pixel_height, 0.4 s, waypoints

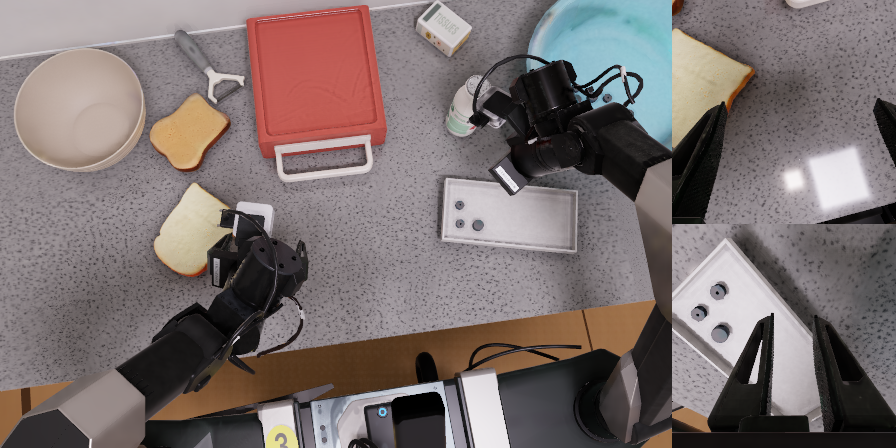R 243 876 285, -18 97 18, 72 0 69, 23. L -96 843 159, 7 77 64, 99 0 -11, 94. Camera 987, 0 98 22, 100 0 0

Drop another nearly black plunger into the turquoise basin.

R470196084500495501499 L264246144500500500501
